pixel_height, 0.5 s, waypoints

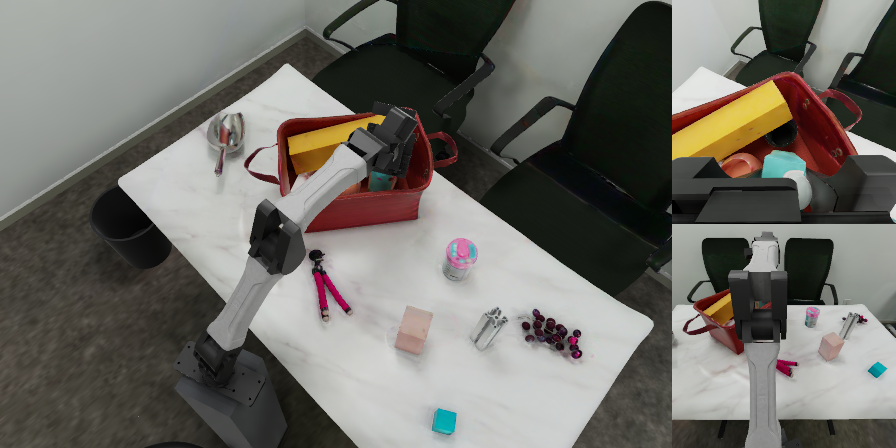R 113 1016 791, 19 71 68, 96 2 -29, 56. Camera 1181, 0 85 53, 100 0 0

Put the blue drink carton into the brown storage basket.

R382176119490501502460
